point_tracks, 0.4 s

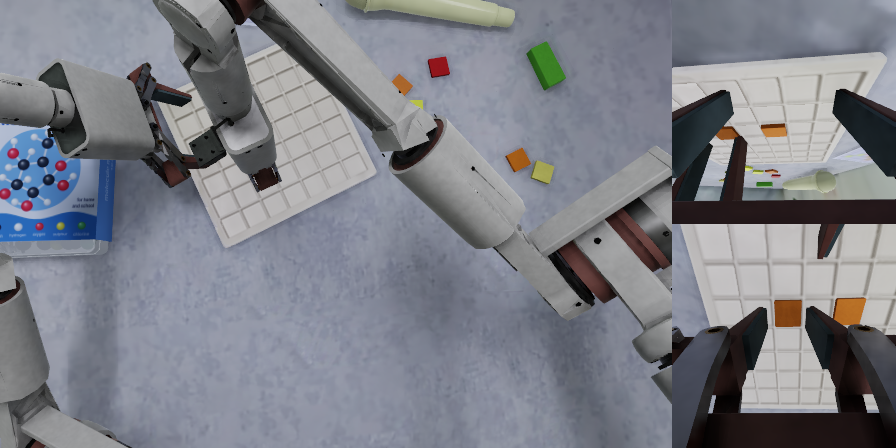R -100 -79 565, -7 12 99, -44 -90 8, 34. L -178 -120 587, 39 -7 92, -37 -93 8, 78. Camera 587, 6 -11 -99
0: (243.0, 129.1, 0.446)
1: (265.6, 179.8, 0.563)
2: (247.1, 141.4, 0.567)
10: (123.5, 119.1, 0.476)
11: (186.2, 97.8, 0.591)
12: (212.2, 166.5, 0.583)

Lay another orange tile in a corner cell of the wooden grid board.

0: (249.3, 119.5, 0.433)
1: (265.4, 176.5, 0.550)
2: (257.3, 129.2, 0.555)
10: (124.0, 120.5, 0.478)
11: (185.9, 99.4, 0.593)
12: (211.9, 167.8, 0.585)
